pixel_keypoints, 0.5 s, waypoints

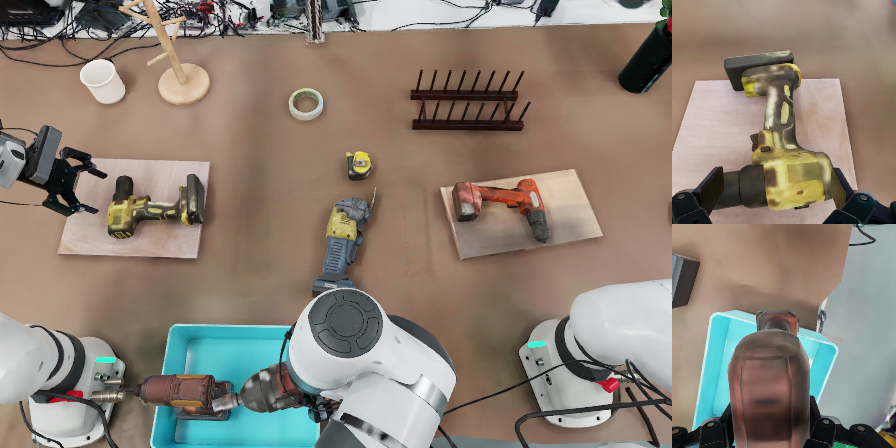R -50 251 745, -17 46 87, 27 87 -40, 57. L -542 -69 1072, 63 34 69, -3 91 -42, 88. Camera 1072, -1 -42 -91

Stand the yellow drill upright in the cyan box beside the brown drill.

R444762460437754457438791478 L212422499261487498273422500
